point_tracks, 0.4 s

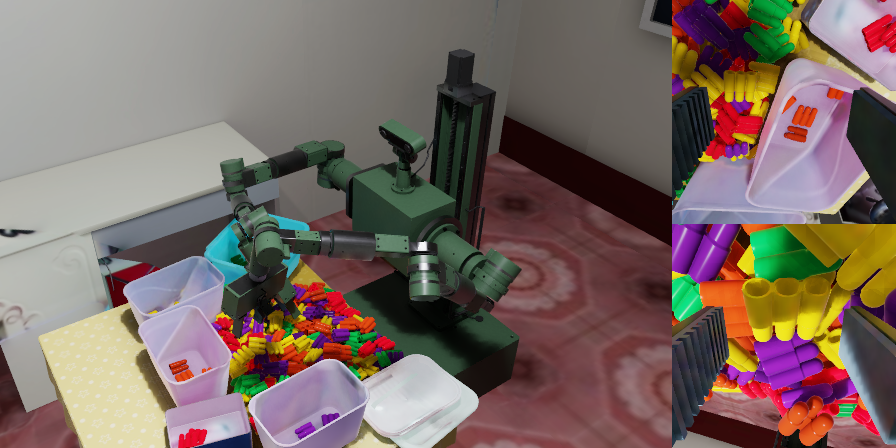R -126 231 1833, 41 74 53, -58 -24 78, 52. L -199 227 1535, -21 77 60, -61 37 -70, 62. Base. Camera 1306, 0 -83 -56
0: (269.0, 278.4, 1.769)
1: (296.6, 313.9, 1.805)
2: (282.7, 304.8, 1.861)
10: (255.6, 286.1, 1.463)
11: (235.2, 332.8, 1.506)
12: (260.6, 315.7, 1.563)
base: (0.000, 0.000, 0.000)

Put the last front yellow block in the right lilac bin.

0: (272.3, 283.2, 1.778)
1: (299.6, 318.2, 1.815)
2: (285.9, 309.3, 1.870)
10: (255.6, 286.1, 1.463)
11: (235.1, 332.8, 1.506)
12: (260.7, 315.6, 1.563)
